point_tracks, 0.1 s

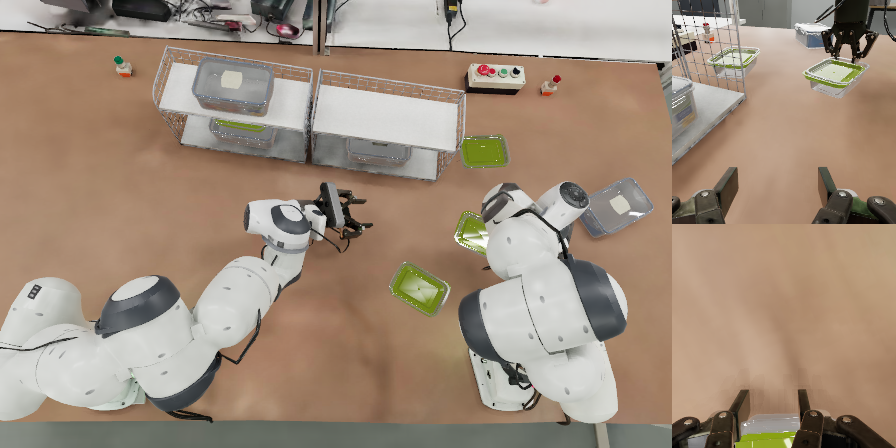R 508 65 1215, -2 38 93, -39 85 -36, 44. L 87 -29 1172, 86 -3 51, 21 92 -32, 70. Camera 1176, 5 -29 -95
0: (526.4, 231.2, 1.104)
1: (510.7, 236.6, 1.226)
2: (505.4, 255.3, 1.203)
10: (329.7, 214.3, 1.111)
11: (370.2, 228.3, 1.157)
12: (362.7, 199.4, 1.186)

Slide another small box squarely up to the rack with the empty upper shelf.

0: (508.6, 225.2, 1.105)
1: (495.1, 229.4, 1.228)
2: (489.1, 248.4, 1.208)
10: (329.8, 214.3, 1.111)
11: (370.2, 228.4, 1.157)
12: (362.7, 199.2, 1.186)
